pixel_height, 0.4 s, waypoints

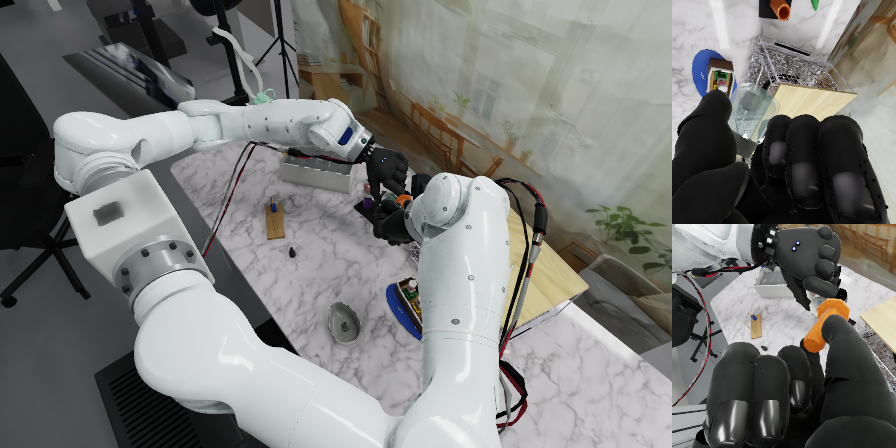R 133 580 469, 36 52 78, 75 -65 9, 14, tips 7 -129 190, 20 -144 183, 11 -119 114, 15 -111 103, 21 -115 96. L 140 697 604, 8 99 -15, 99 -10 -14, 42, tips -35 128 204, -28 173 203, -11 118 119, -7 114 105, 2 117 92. Camera 964, 0 80 60, 100 0 0

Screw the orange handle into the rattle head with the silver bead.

R401211384500500500486t500500500i500500500r500500500l500500500 L415190328525511495458t500500500l500500500
